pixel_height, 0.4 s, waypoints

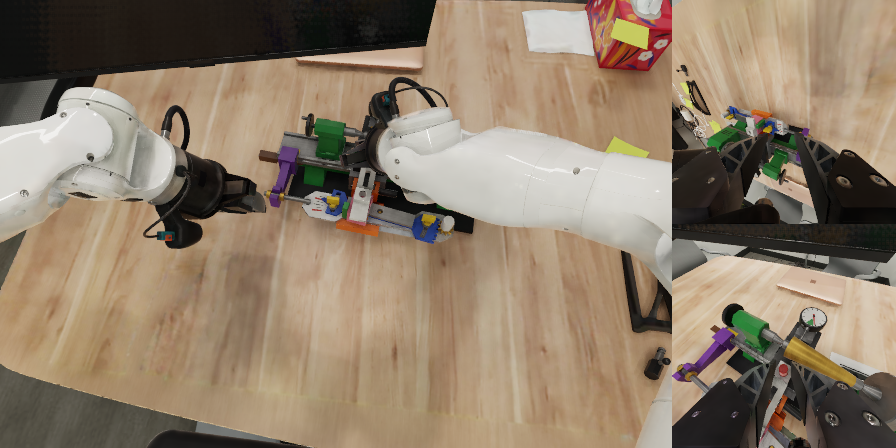R 63 639 484, -19 75 63, 95 -2 31, 18. L -126 589 344, 46 86 21, -88 42 22, 34. Camera 802, 0 88 47, 100 0 0

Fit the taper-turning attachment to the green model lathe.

R383152193500500500499 L250206213500500500499
